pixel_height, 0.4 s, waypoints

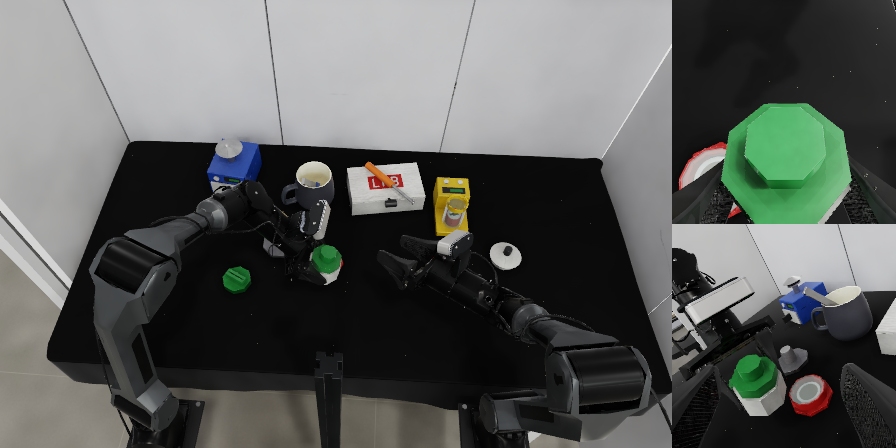R 111 786 503, -78 10 62, 59 43 68, 76. L -26 872 521, 62 77 -16, -14 -9 -99, 62. Camera 961, 0 81 58, 100 0 0

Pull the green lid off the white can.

R377252162513466483497 L322269084498501501489
